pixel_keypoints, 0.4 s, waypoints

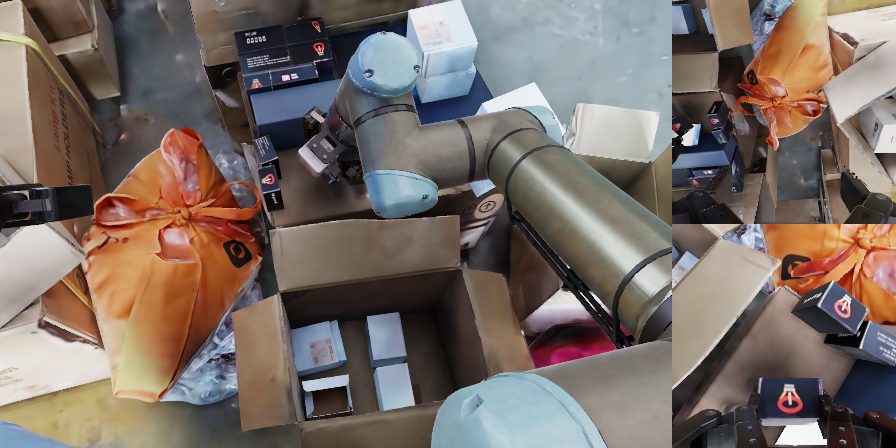R -12 -97 891, -23 24 94, -70 -72 2, 44. L -289 -21 526, -3 -10 100, -100 7 -2, 88. Camera 1200, 0 -41 -91

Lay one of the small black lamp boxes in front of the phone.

R521406491515422501502413497 L129481500150473500256462500
